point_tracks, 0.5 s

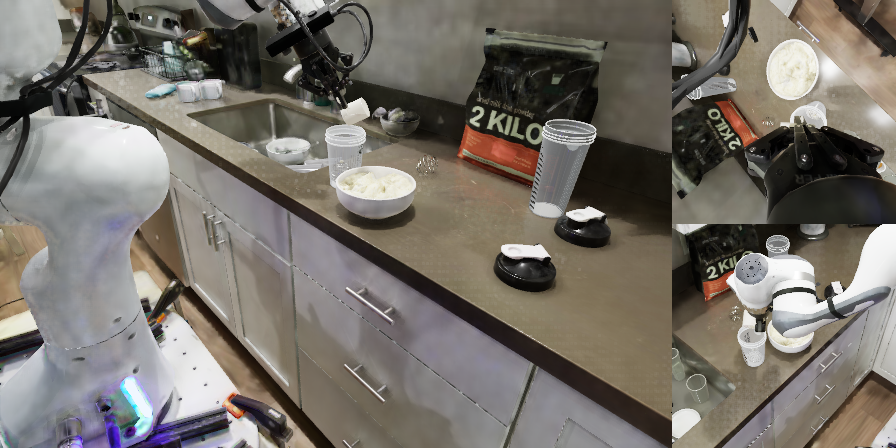R 12 -255 877, 46 80 39, -88 34 34, 3. Camera 432, 0 -86 -51
0: (314.3, 48.4, 0.829)
1: (346.6, 100.6, 0.873)
2: (336.9, 105.5, 0.881)

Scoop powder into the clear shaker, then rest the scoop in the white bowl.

0: (300.5, 55.7, 0.836)
1: (342.1, 100.1, 0.869)
2: (334.8, 106.1, 0.877)
